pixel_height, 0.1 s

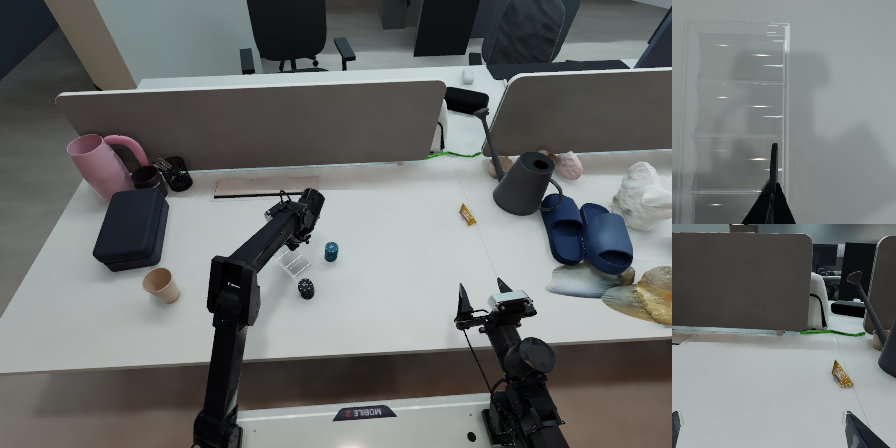R 317 696 369, -15 -4 99, 99 -2 15, 88. L -144 817 592, -29 87 39, 73 -6 68, 2. Camera 883, -1 78 62, 100 2 0

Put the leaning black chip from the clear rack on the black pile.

L292241098500503486498
